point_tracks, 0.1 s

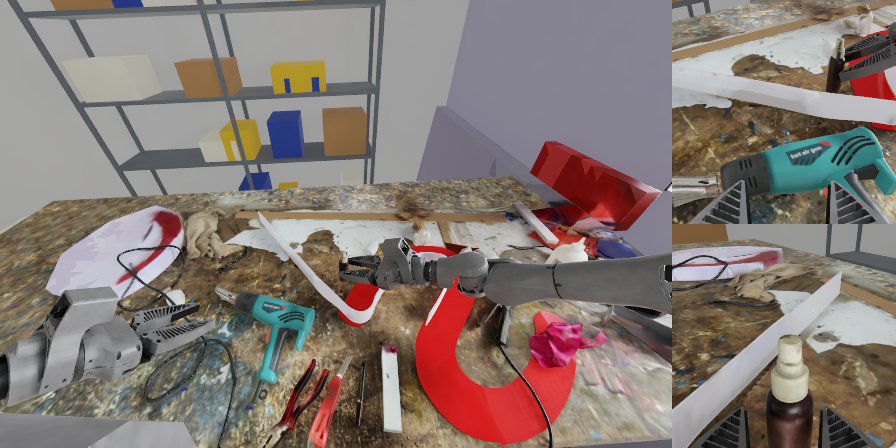R 32 132 746, -81 7 58, 45 -56 69, 46. L -276 188 498, 50 3 87, 81 34 -48, 50. Base. Camera 628, -3 -79 -62
0: (383.1, 269.4, 0.677)
1: (341.8, 275.5, 0.723)
2: (351.0, 260.4, 0.769)
10: (126.0, 338.6, 0.394)
11: (209.2, 326.1, 0.481)
12: (190.3, 307.9, 0.515)
base: (0.000, 0.000, 0.000)

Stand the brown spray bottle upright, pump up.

0: (390.5, 270.2, 0.662)
1: (347.7, 276.1, 0.708)
2: (356.8, 260.7, 0.755)
10: (126.0, 338.7, 0.394)
11: (209.3, 326.3, 0.481)
12: (190.1, 307.8, 0.515)
